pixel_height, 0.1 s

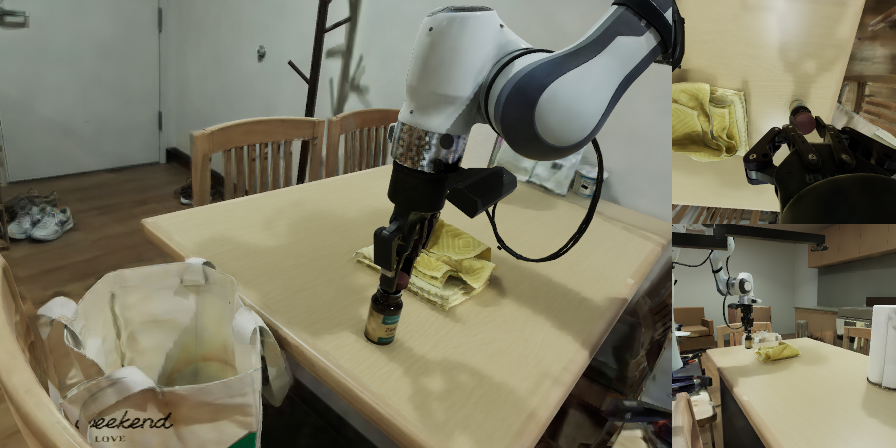R 139 330 559, 1 100 0, -60 1 -80, 41. Camera 439, 7 43 90, 99 -16 0

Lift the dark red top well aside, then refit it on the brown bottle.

R393283097500500500460
